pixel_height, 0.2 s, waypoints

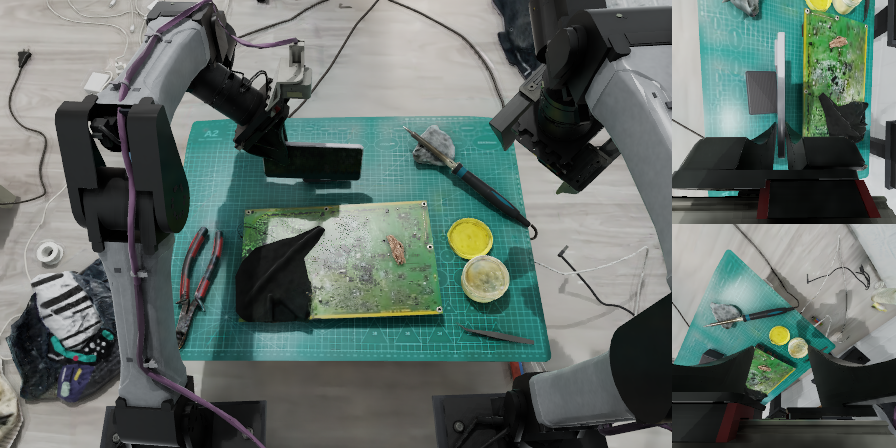R 254 533 335, 33 91 25, 64 -2 -77, 86. L -95 636 420, 72 67 -17, -1 -24 -97, 13. Camera 721, -2 91 42, 100 2 0

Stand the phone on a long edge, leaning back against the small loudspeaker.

R538162189500500500501 L288157082494498494487
